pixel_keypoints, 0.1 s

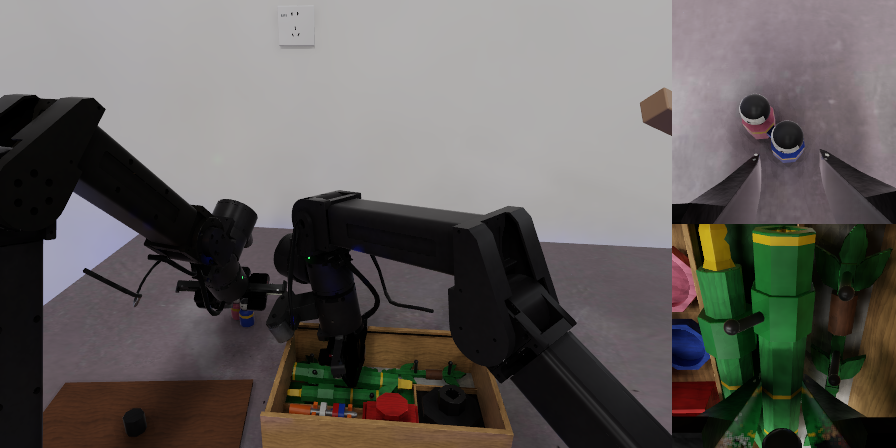R 25 215 656, 18 92 36, 11 -38 92, 24. L -160 137 784, 4 48 87, 100 3 -7, 35. Camera 478, 0 -93 -38

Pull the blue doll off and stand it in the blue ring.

R501618500515746489518706507 L389580500422621500393619500
